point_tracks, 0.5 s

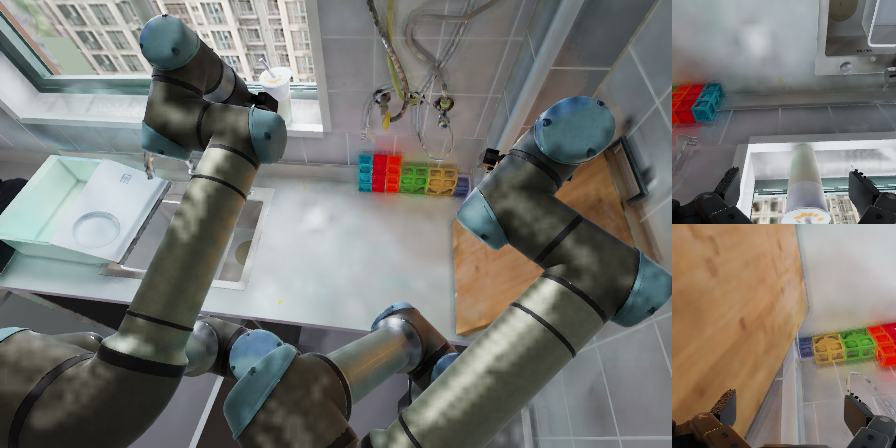R 354 -100 686, 27 2 96, -93 -27 27, 87. L -190 -257 798, 16 0 99, -98 -12 16, 87. Camera 983, -7 -53 -85
0: (530.7, 162.2, 0.570)
1: (543.7, 179.8, 0.672)
2: (486.4, 167.5, 0.700)
10: (229.5, 93.1, 0.679)
11: (232.3, 111.1, 0.806)
12: (275.9, 114.4, 0.789)

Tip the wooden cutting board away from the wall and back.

0: (526.6, 165.8, 0.560)
1: (538.2, 179.5, 0.657)
2: (514.1, 166.2, 0.675)
10: (229.5, 93.1, 0.679)
11: (232.2, 111.0, 0.806)
12: (276.0, 114.4, 0.789)
